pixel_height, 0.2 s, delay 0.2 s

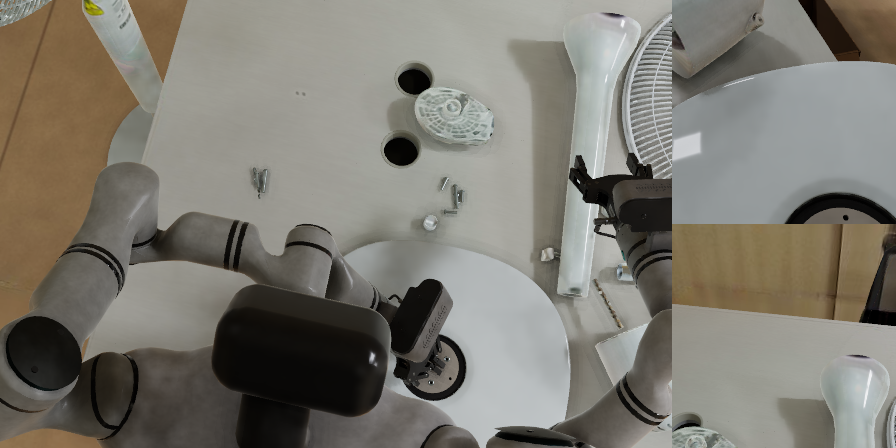R 354 1033 359, -3 58 81, 100 -1 5, 64. L 139 1185 117, 54 79 -29, -48 0 -88, 6. Camera 1253, 0 97 26, 100 0 0

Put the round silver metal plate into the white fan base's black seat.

L435367067500500500494
